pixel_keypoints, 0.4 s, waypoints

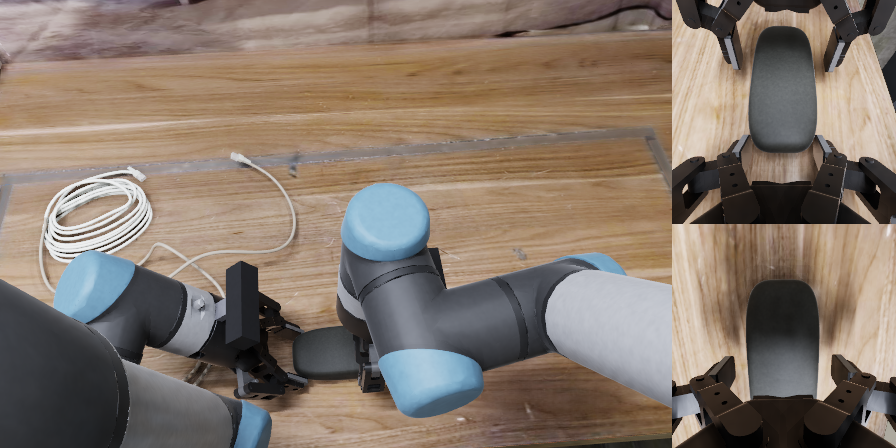R 33 152 802, -4 54 84, 10 84 -53, 85. L -54 168 813, 66 37 65, 9 82 -57, 55. Camera 783, 0 -57 -82

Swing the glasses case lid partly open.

R532623503521630501529743504 L385660500459718514457678487
